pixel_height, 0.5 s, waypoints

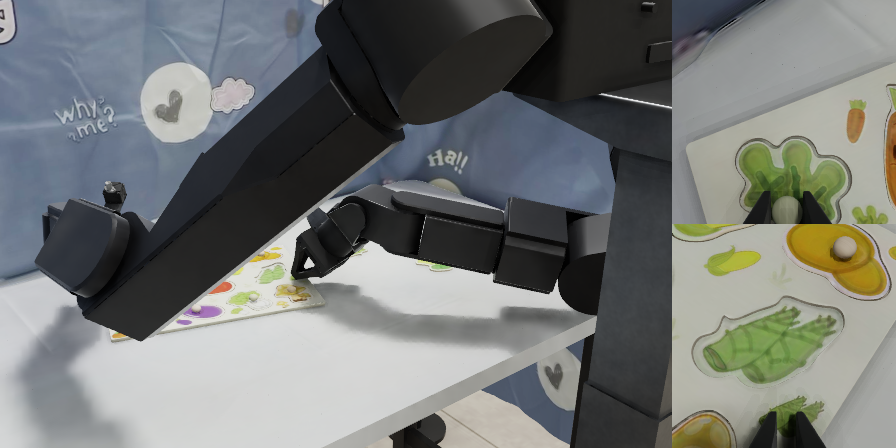R -56 492 1049, -58 73 38, 55 0 84, 8. L -321 491 1038, 4 71 70, 100 0 -5, 15. Camera 510, 0 37 93, 100 0 0

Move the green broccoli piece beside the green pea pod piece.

R312246056503513504540 L122256046505500503514
